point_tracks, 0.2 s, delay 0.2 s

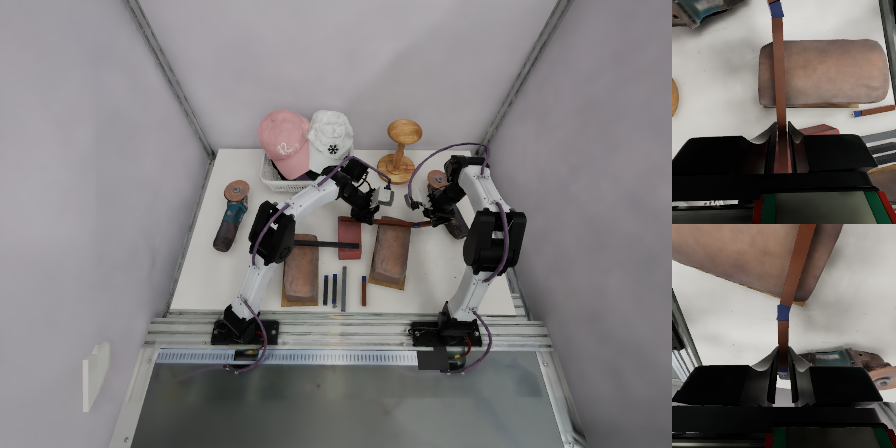R 320 -6 987, -37 55 75, -9 -82 56, 14. L 121 -15 1014, 72 48 50, -19 83 -53, 14. Camera 964, -1 -51 -86
0: (457.3, 200.2, 0.897)
1: (434.4, 226.6, 0.977)
2: (431.6, 218.2, 0.996)
10: (346.9, 201.2, 0.954)
11: (371.1, 223.7, 1.005)
12: (372.3, 215.5, 1.023)

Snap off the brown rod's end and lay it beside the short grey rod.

0: (458.8, 204.2, 0.886)
1: (433.8, 226.5, 0.975)
2: (432.8, 221.4, 0.986)
10: (346.9, 202.1, 0.961)
11: (370.8, 223.0, 1.016)
12: (371.6, 218.1, 1.027)
